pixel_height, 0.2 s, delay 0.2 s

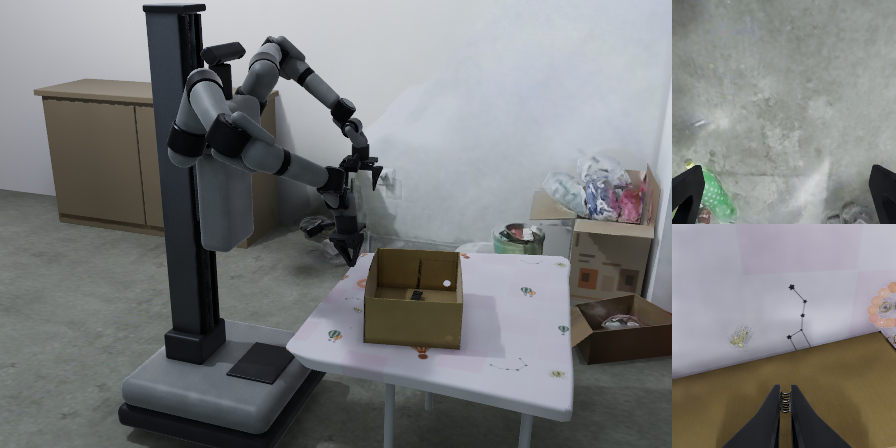R 41 713 1670, 13 99 3, 38 -7 92, 6. L 78 658 2168, 0 100 0, -95 0 32, 89. Camera 830, 0 34 94, 100 0 0

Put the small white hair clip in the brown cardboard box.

R369251157501532493494 L360186172500500500499
